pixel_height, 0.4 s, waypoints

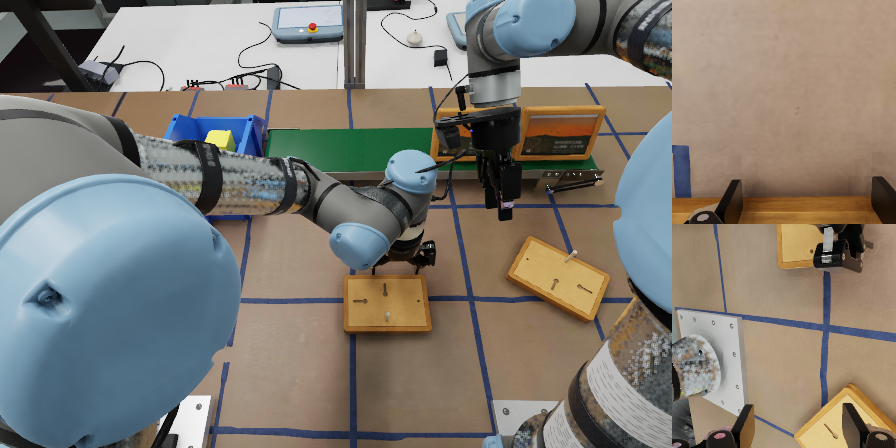R 263 546 392, 15 81 -57, 2 57 82, 62. L 96 733 369, 0 100 -1, 100 0 -1, 87. Camera 746, -3 83 56, 100 4 0

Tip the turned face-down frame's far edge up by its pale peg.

R491234150498499499499 L393281043500500500500
